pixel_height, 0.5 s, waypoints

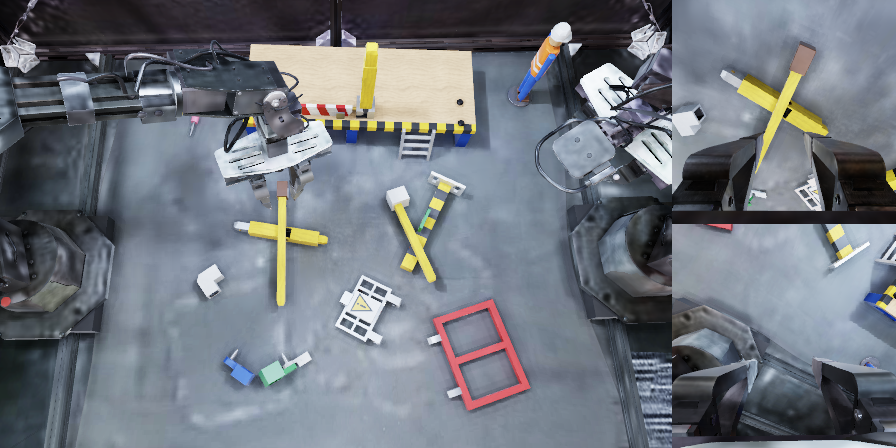R 339 575 279, -1 100 1, -49 -1 87, 47. L -78 678 264, -4 98 -19, 92 11 38, 31. Camera 787, 0 95 31, 100 0 0

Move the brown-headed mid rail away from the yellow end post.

R594159212500500500501 L277238078491542482501
